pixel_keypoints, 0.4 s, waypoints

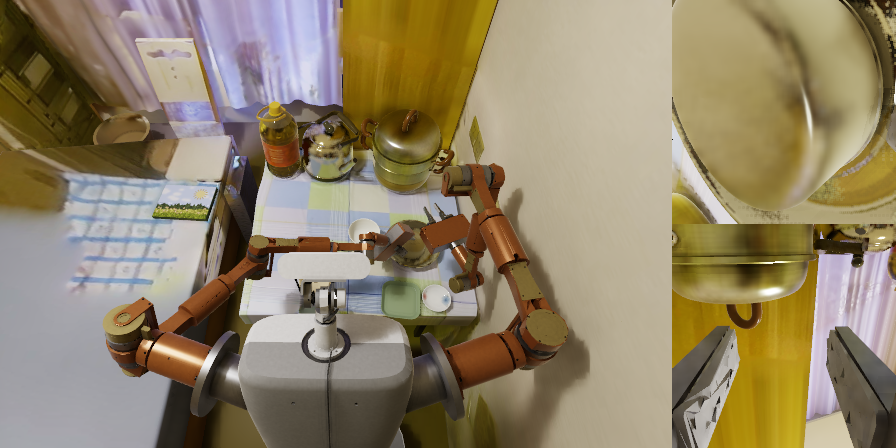R 328 -52 1250, -35 -78 52, -94 31 -17, 30. L 260 82 1380, 58 14 80, -65 67 35, 78. Camera 1265, -2 -54 -84

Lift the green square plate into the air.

R612519500602473501587482499 L553525488558543491578515487
